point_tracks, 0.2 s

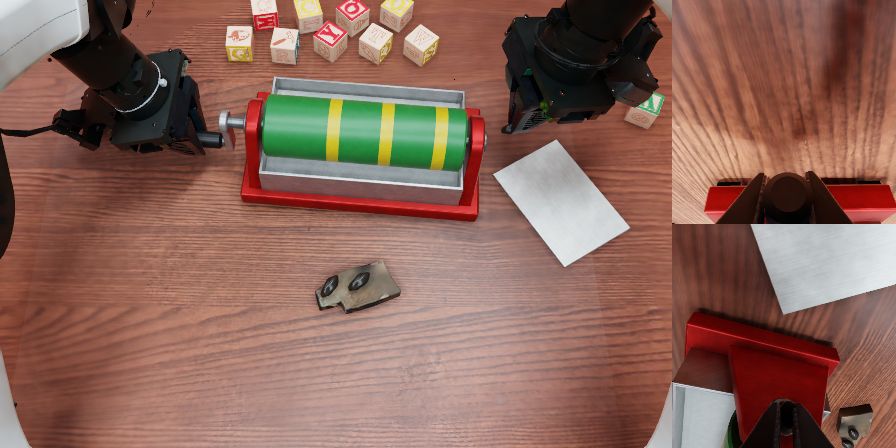R 178 -101 709, -24 48 84, 25 87 -42, 6. L -153 -92 788, 39 39 84, 9 -92 39, 18. Camera 715, 0 -42 -91
0: (583.1, 34.5, 0.608)
1: (513.2, 109.7, 0.715)
2: (522.5, 131.1, 0.704)
10: (125.5, 77.7, 0.688)
11: (198.1, 124.0, 0.795)
12: (192.3, 154.7, 0.781)

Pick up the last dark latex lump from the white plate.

0: (533.1, -1.3, 0.559)
1: (479.8, 78.4, 0.672)
2: (487.9, 96.6, 0.664)
10: (127.2, 91.7, 0.693)
11: (196.6, 142.4, 0.799)
12: (191.5, 168.7, 0.785)
